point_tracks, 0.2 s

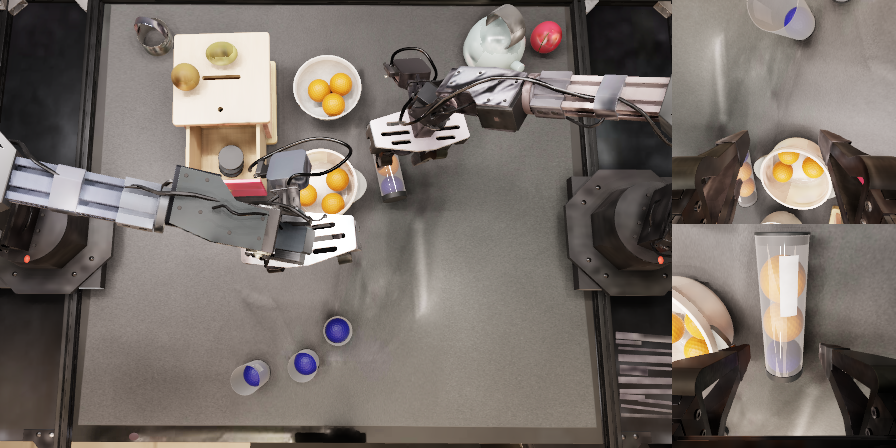R 98 -99 915, -23 30 92, 95 -13 28, 55. L -21 42 798, 26 13 96, -96 13 24, 61. Camera 943, 0 -18 -98
0: (425.4, 127.7, 0.804)
1: (375.5, 164.6, 0.904)
2: (418.8, 159.7, 0.925)
10: (292.4, 245.6, 0.683)
11: (293.3, 257.3, 0.808)
12: (348.6, 250.3, 0.789)

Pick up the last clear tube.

0: (419.4, 133.3, 0.822)
1: (371.3, 168.9, 0.922)
2: (413.4, 163.9, 0.943)
10: (292.4, 245.6, 0.683)
11: (293.2, 257.2, 0.808)
12: (348.7, 250.3, 0.789)
